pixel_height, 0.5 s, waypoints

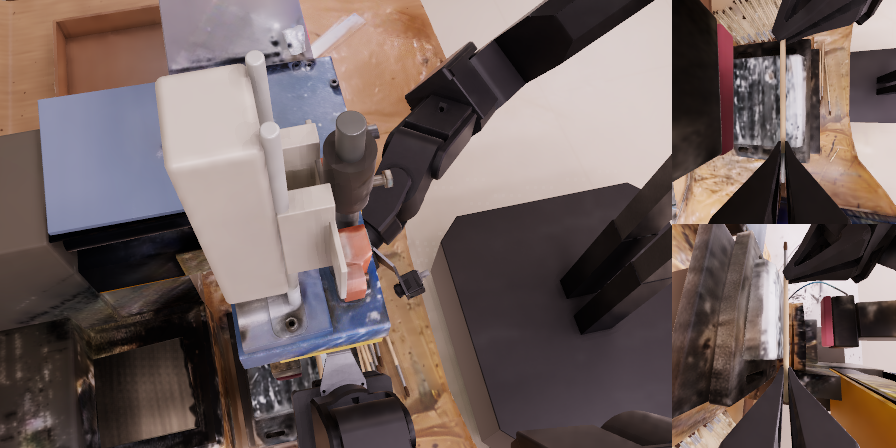R -35 756 270, -66 18 -73, -18 -98 -8, 4. L -9 751 145, -22 90 37, 97 15 21, 4. Camera 1019, 0 90 44, 100 0 0

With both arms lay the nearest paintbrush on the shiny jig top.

R306293259501501501496 L326394262501500499496
